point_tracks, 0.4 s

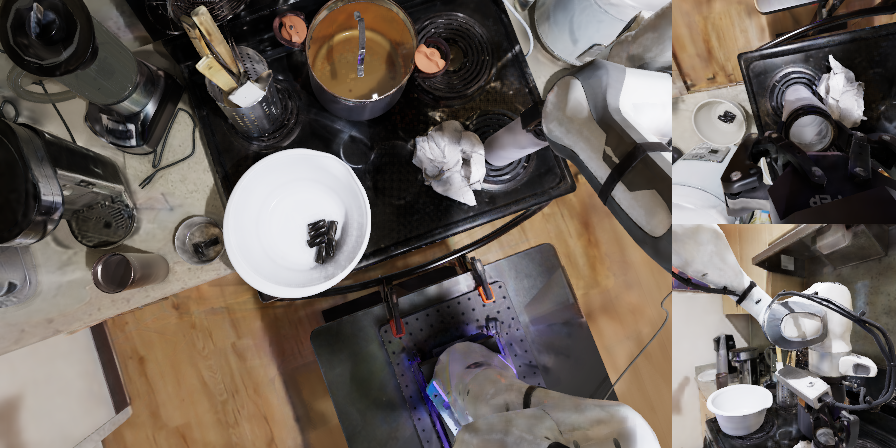R 369 -175 707, -1 8 100, -98 17 -2, 68. Camera 916, 0 -7 -100
0: (592.3, 96.7, 0.588)
1: (572.9, 119.2, 0.708)
2: (523.7, 127.7, 0.706)

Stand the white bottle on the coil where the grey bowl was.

0: (591.6, 97.3, 0.593)
1: (561.7, 120.8, 0.713)
2: (535.3, 125.3, 0.712)
